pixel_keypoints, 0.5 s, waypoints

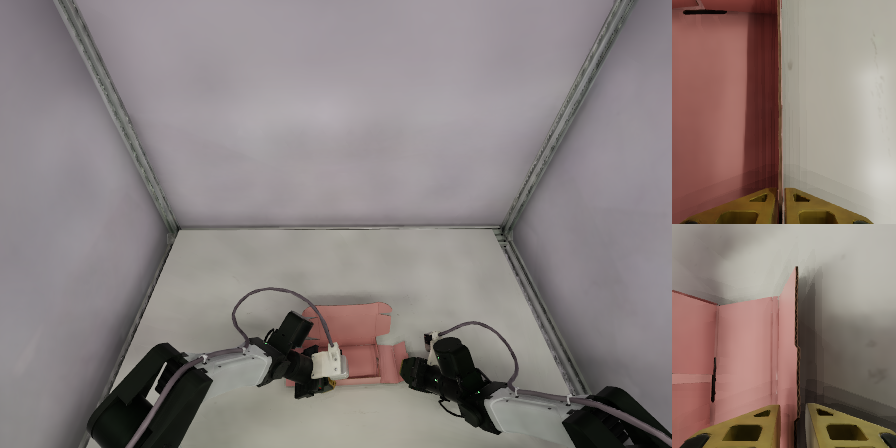R 174 355 831, -48 11 87, 83 38 40, 9. L -10 372 798, 66 52 55, 3 70 -71, 1. Camera 861, 1 -70 -71

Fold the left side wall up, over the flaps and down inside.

R603733507564708509571710505 L461711500496739505497730498
